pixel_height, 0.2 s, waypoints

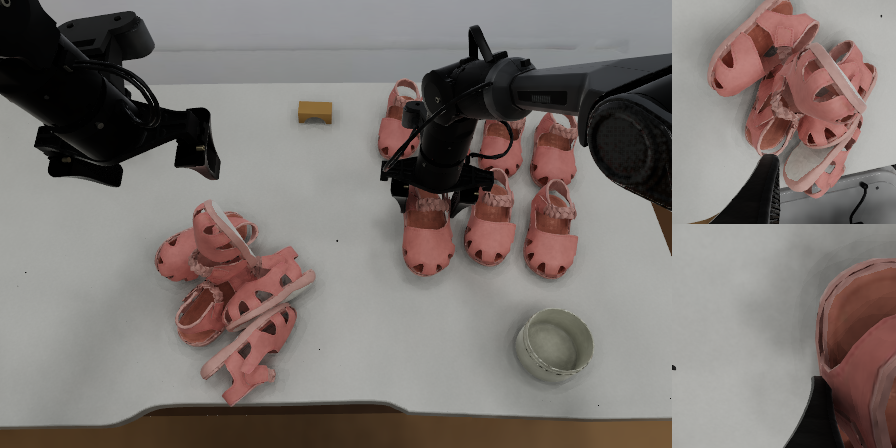R 132 630 412, 0 100 -1, 99 0 -13, 62. L -170 410 311, 23 95 19, 97 -22 -8, 100. Camera 712, 0 86 52, 100 0 0

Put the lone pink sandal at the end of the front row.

R433185077501510501460 L161169301
